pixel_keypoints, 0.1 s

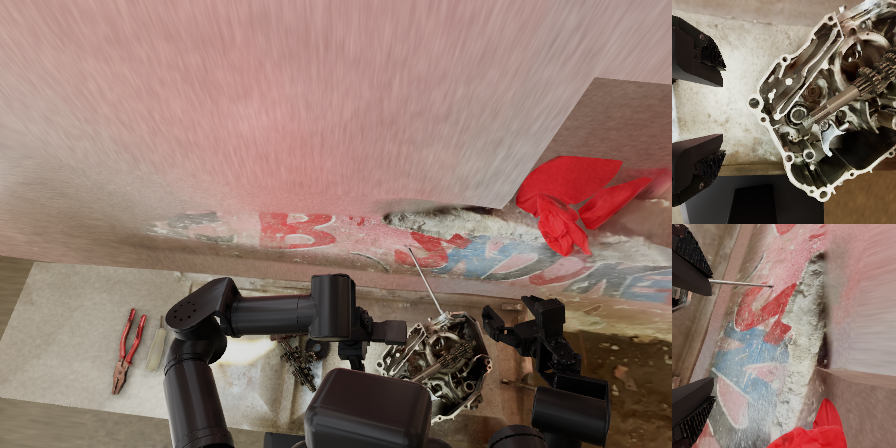R 399 181 1098, -18 -45 88, 97 -23 8, 82. L 70 341 1126, 24 60 77, -10 80 -59, 53. Camera 1300, -1 -43 -90

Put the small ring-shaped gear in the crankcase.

L487671515499713524493676517
